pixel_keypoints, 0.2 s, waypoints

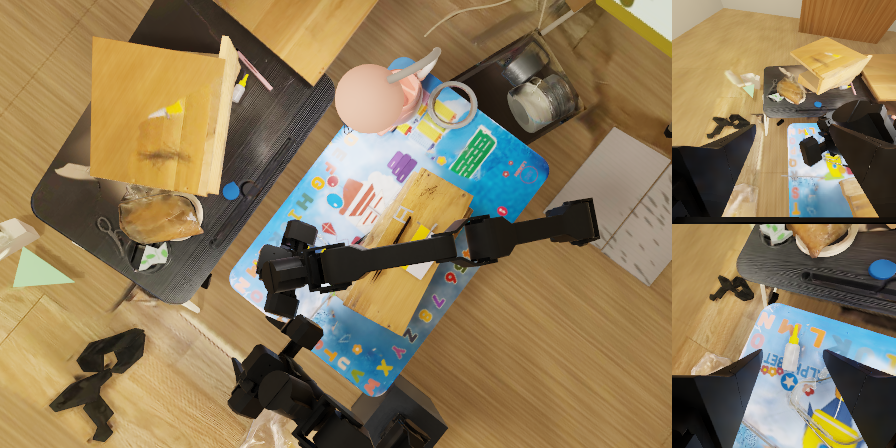R -123 93 1434, -54 7 84, 24 -94 23, 69. L -138 199 1197, -59 -47 66, 63 -78 1, 86. Camera 1485, 0 -4 -100

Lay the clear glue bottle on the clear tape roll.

R469567503436593504444544501 L458741500
